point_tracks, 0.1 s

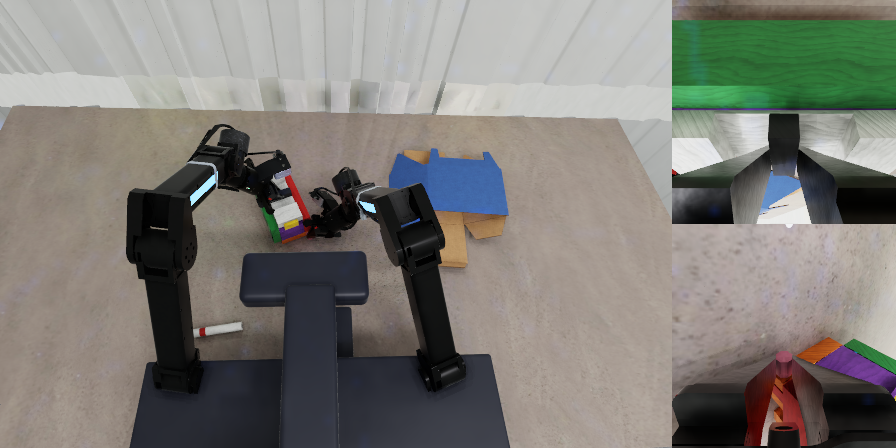R -65 32 1048, -66 40 63, -70 -4 -71, 13. L -148 -76 1003, 51 21 84, -40 -80 45, 18. Camera 945, 1 -49 -87
0: (341.8, 217.5, 0.972)
1: (316.5, 236.0, 1.059)
2: (307.2, 235.8, 1.036)
10: (245.8, 180.0, 0.903)
11: (276.0, 188.7, 1.011)
12: (281.0, 200.0, 0.994)

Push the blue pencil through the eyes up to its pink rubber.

0: (341.4, 215.9, 0.973)
1: (314.5, 233.5, 1.058)
2: (308.9, 233.4, 1.044)
10: (249.4, 183.7, 0.915)
11: (278.8, 195.5, 1.021)
12: (281.4, 201.4, 1.012)
